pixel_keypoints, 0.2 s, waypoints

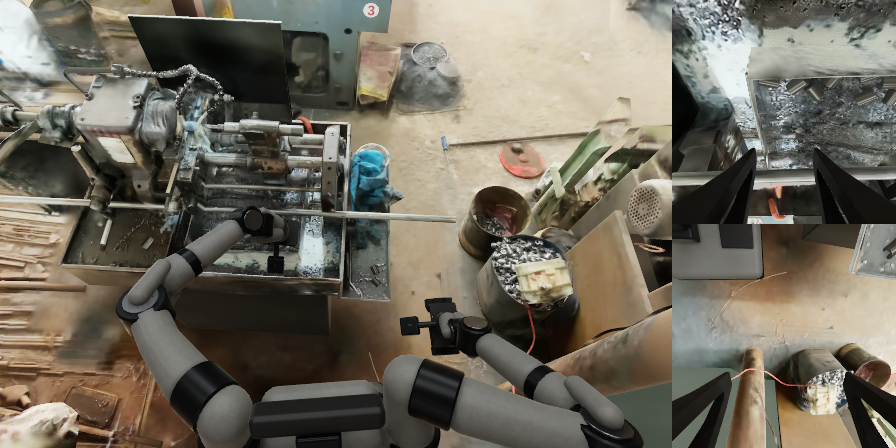R 255 271 1077, -7 36 93, -6 -93 36, 89. L -151 33 1183, -1 15 99, -100 -7 0, 44. Camera 1223, 0 -47 -88

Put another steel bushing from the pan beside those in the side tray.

R613646500601687501595627499 L416501514414508513433510513
